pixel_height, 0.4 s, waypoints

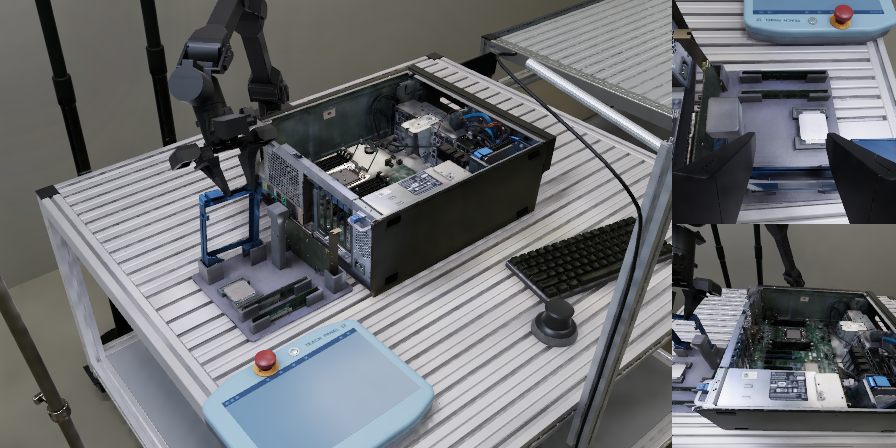R -169 689 1021, 34 75 -58, -83 -6 -56, 45. Camera 873, 0 60 80, 100 0 0

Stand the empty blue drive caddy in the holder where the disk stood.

R239189181500500500541
